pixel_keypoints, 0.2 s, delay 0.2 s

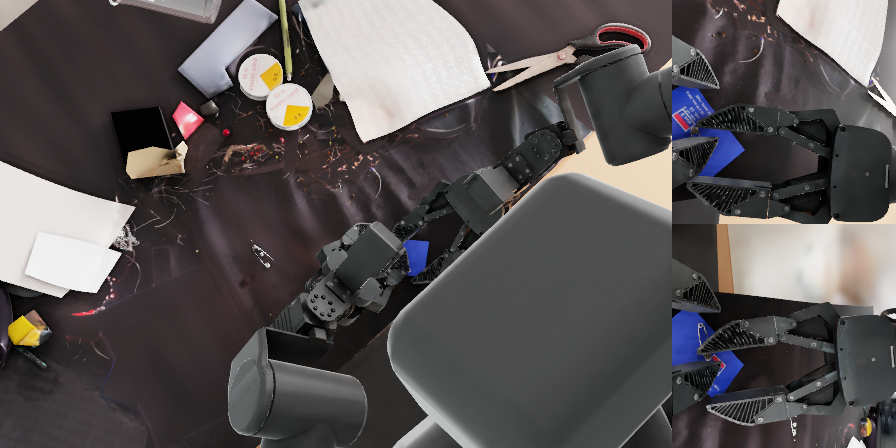R 93 47 1021, -66 61 44, -62 -77 15, 46. L 66 30 1022, 44 -36 82, 73 68 -9, 46. Camera 1028, 0 -18 -98

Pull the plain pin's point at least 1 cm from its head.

R632467498583578499554525500 L508570507565554505537501506
